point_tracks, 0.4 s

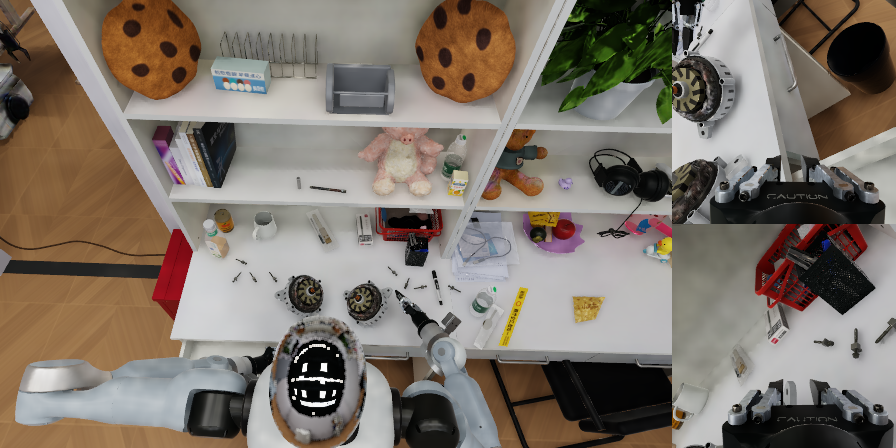R 218 241 1378, -35 -45 82, 64 52 56, 29. L -140 420 1276, 61 7 79, -23 97 9, 22. Camera 1368, 1 -57 -82
0: (417.5, 316.3, 1.279)
1: (395.4, 291.0, 1.364)
2: (403.4, 297.1, 1.391)
10: (263.7, 363.8, 1.181)
11: (290.6, 362.2, 1.277)
12: (293.5, 349.9, 1.274)

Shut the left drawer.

0: (418.8, 310.4, 1.270)
1: (396.9, 287.2, 1.362)
2: (405.9, 293.9, 1.387)
10: (248.5, 389.5, 1.164)
11: (276.7, 384.3, 1.263)
12: (277.2, 370.7, 1.263)
